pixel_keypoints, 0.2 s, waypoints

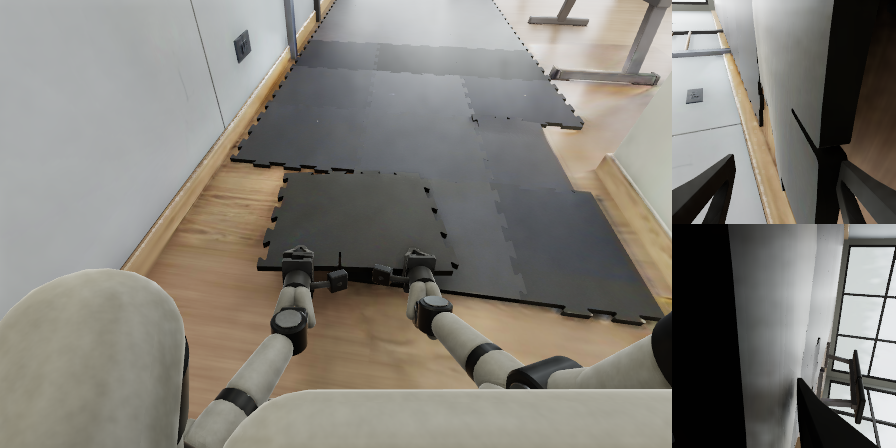R 198 80 857, 3 -46 89, 0 -89 -46, 24. L -84 86 808, -1 -43 90, -1 90 43, 61. Base. Camera 753, 0 -70 -71

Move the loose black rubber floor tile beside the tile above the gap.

R585591501575554495576543508 L462596509468570505467531508 B500500500
